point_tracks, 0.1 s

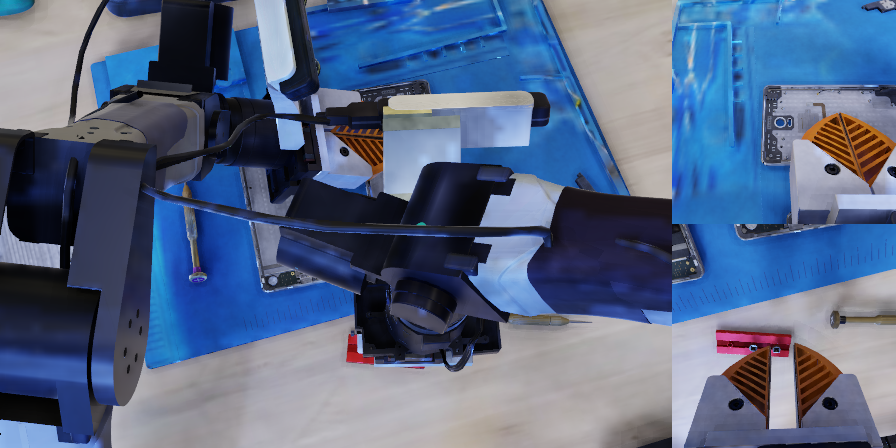R 68 103 747, 1 35 94, 100 -4 0, 18. L 42 -72 825, 87 2 50, 16 93 -32, 0. Camera 771, 0 -33 -94
0: (429.8, 311.2, 0.635)
1: (394.8, 349.2, 0.747)
2: (440.6, 347.2, 0.747)
10: (262.9, 135.3, 0.766)
11: (384.0, 154.8, 0.822)
12: (380.1, 135.0, 0.829)

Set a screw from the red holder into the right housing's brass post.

0: (425.7, 314.5, 0.643)
1: (390.4, 351.1, 0.756)
2: (435.8, 349.6, 0.756)
10: (261.8, 139.1, 0.770)
11: (380.1, 160.4, 0.829)
12: (376.1, 140.9, 0.836)
